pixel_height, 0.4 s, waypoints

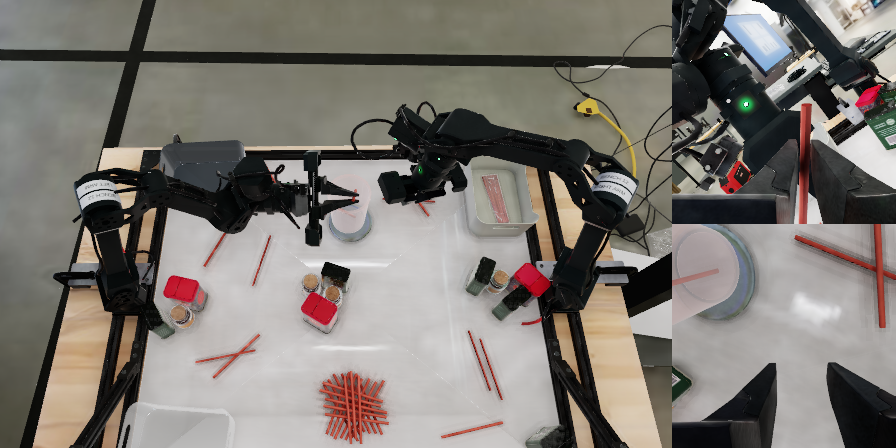R 152 926 486, -22 97 -5, 93 23 30, 25. L 27 833 444, 100 -6 -4, 1 61 -79, 6. Camera 1049, -1 91 42, 100 1 0

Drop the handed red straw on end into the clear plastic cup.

R414195084504488484501 L350186202464503497494
